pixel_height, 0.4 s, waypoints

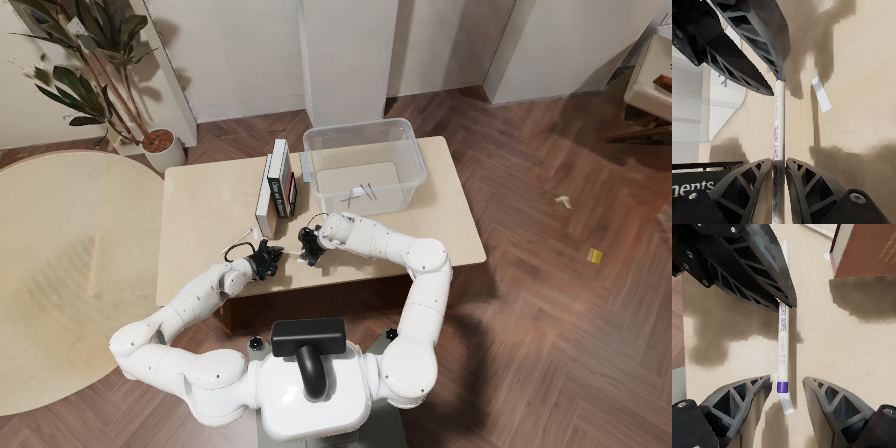R -125 1295 583, -55 83 8, 15 1 99, 31. L -204 1297 588, 53 59 61, -12 76 -64, 9. Camera 1360, 0 88 47, 100 0 0

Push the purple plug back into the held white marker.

R307253065500500499501 L268253061490498501491
